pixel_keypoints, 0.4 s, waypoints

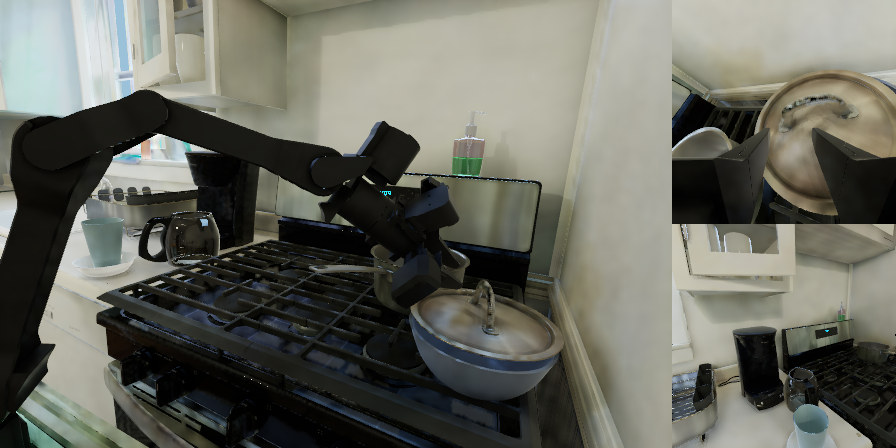R 166 69 464, 80 56 21, -20 58 -79, 38. Camera 319, 4 -98 -21

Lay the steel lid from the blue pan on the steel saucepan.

R583536517641585510646623523
